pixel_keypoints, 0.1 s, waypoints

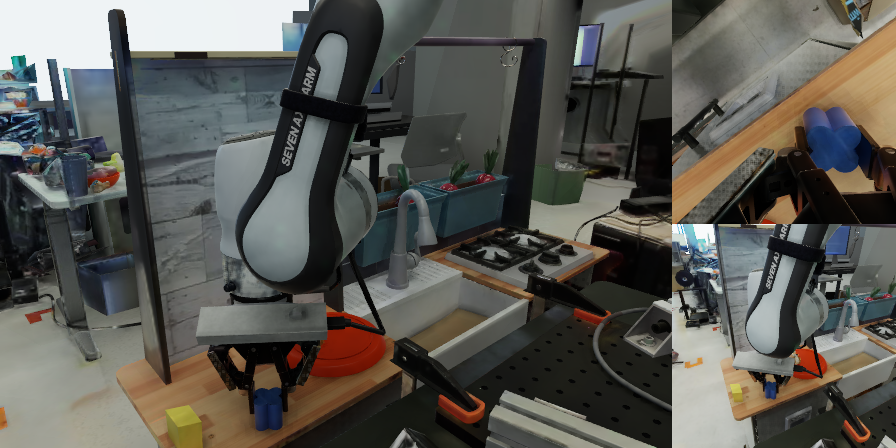R -88 232 630, 1 95 31, -100 4 -8, 39. Camera 454, 0 -95 -32

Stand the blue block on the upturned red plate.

R427648502439767502424769506
